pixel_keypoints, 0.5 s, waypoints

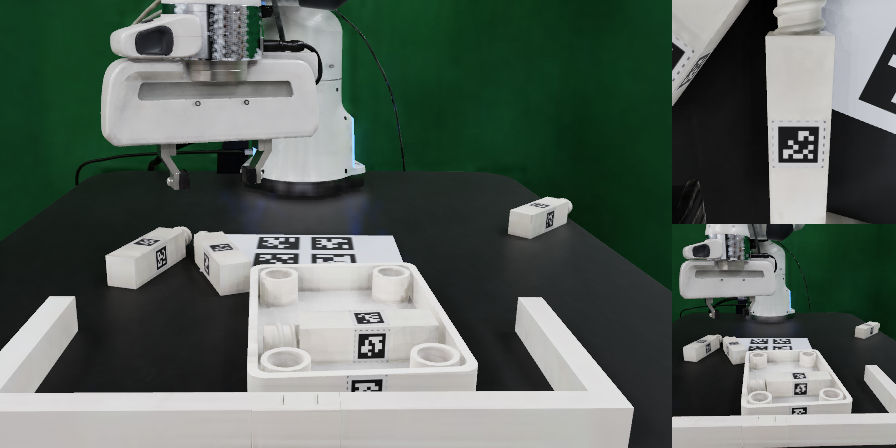R -114 -46 659, -2 96 27, 91 -10 41, 55. Camera 239, 2 -96 -28

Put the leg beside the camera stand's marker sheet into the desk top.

R380357530343545530422531531
